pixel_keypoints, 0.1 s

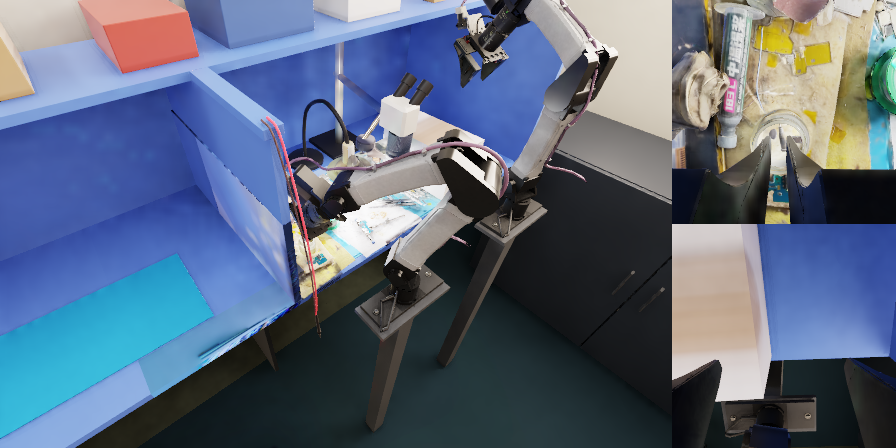R 394 -420 1012, -30 34 89, 81 -41 43, 87. L -79 28 907, -41 17 90, 79 -43 44, 10. Camera 713, 0 -72 -70

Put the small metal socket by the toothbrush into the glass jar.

R666234500624289500647276500 L487504498473512496466518500
